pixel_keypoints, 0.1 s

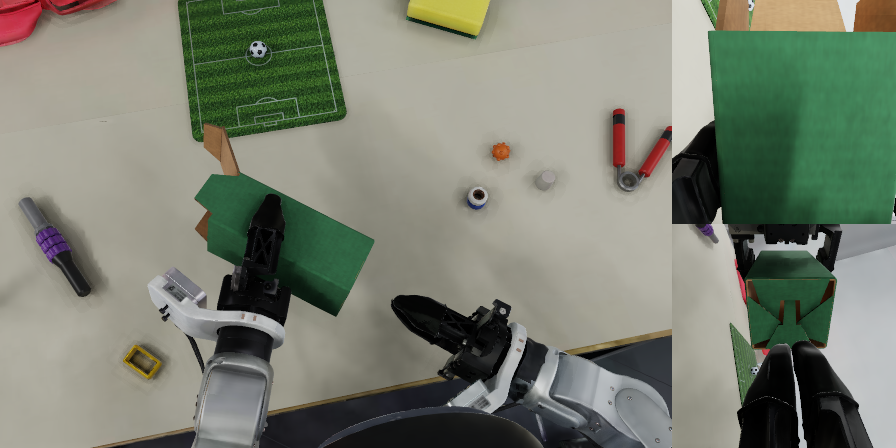R 64 76 567, -89 -45 6, 19 -49 -85, 5. L -68 5 576, 10 -85 51, 19 -49 -85, 64. Camera 672, 0 -35 -94

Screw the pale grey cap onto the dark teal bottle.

R684709501560637530581599471 L406685501429489532425521472
